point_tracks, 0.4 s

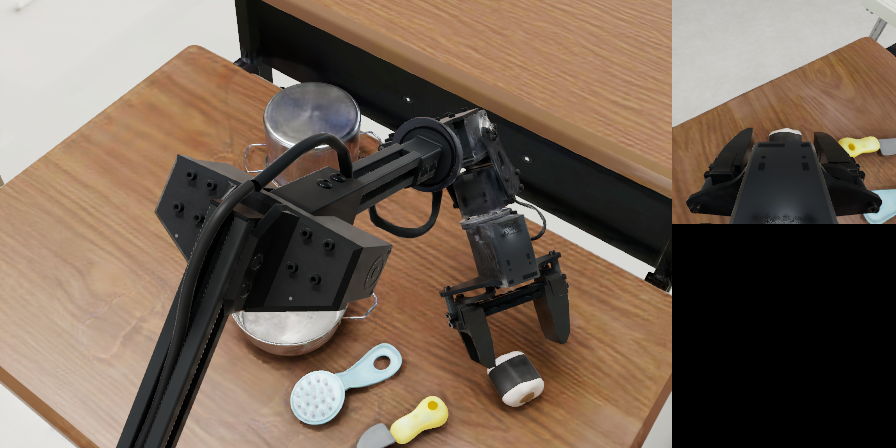R 139 88 640, 27 96 9, -93 29 -23, 52. Camera 613, 0 -62 -78
0: (477.3, 187.9, 0.629)
1: (559.0, 323.9, 0.648)
2: (476.3, 354.0, 0.631)

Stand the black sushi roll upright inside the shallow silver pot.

0: (478.4, 195.4, 0.632)
1: (560.1, 330.5, 0.651)
2: (477.7, 360.6, 0.634)
